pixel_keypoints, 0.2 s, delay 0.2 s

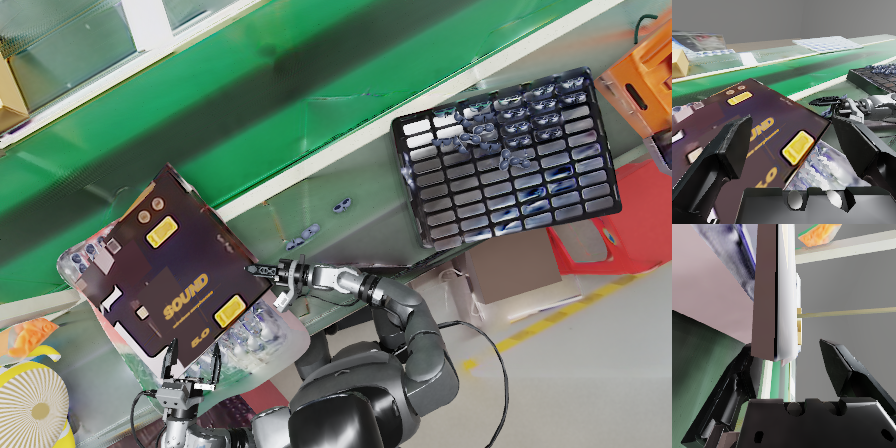R -190 104 965, -98 -9 18, -16 -14 -98, 57. L -283 245 835, 9 -97 25, 99 7 -7, 80. Camera 1032, -3 -1 -100

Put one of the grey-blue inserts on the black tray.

R482562488438554486428550499 L350777500
